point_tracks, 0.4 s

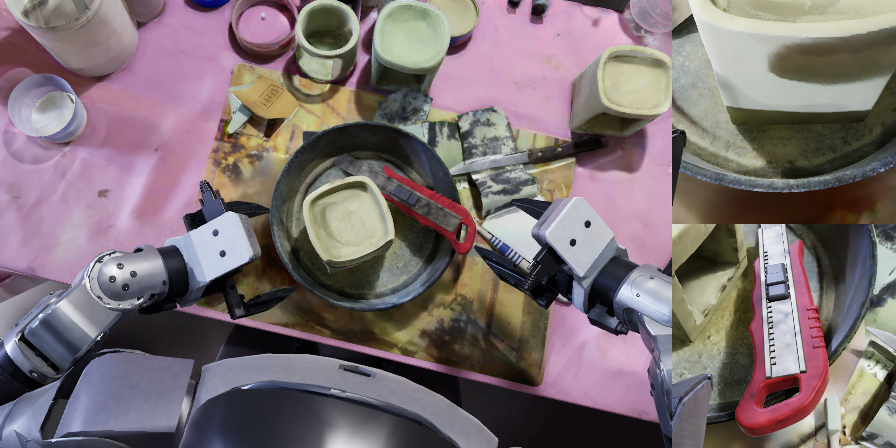R 164 5 599, -61 -39 69, 65 -75 14, 55. L -64 27 631, 75 -13 65, 32 93 -18, 81. Camera 729, 0 -17 -99
0: (615.9, 285.7, 0.516)
1: (479.4, 258.1, 0.594)
2: (526.0, 200.5, 0.604)
10: (165.8, 271.8, 0.553)
11: (288.5, 296.9, 0.622)
12: (259.3, 205.3, 0.640)

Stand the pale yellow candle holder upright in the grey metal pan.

0: (615.8, 285.8, 0.516)
1: (479.1, 258.2, 0.594)
2: (526.2, 200.1, 0.604)
10: (163.1, 268.2, 0.548)
11: (287.6, 293.1, 0.617)
12: (258.3, 199.8, 0.633)
